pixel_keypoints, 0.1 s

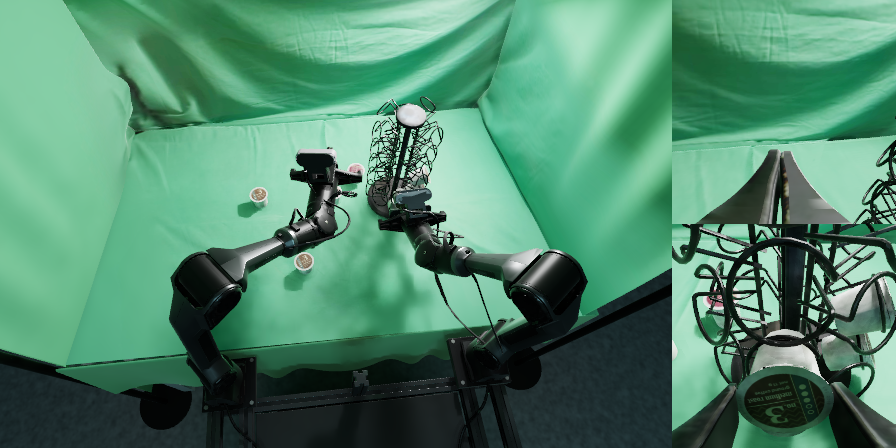R 171 -43 1011, -14 -50 85, 99 -14 8, 49. L -15 -162 933, 11 -80 59, 99 4 -12, 0. Camera 991, -1 -49 -87

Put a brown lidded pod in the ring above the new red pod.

R581508507555475507579470506 L487454500498396500490395500
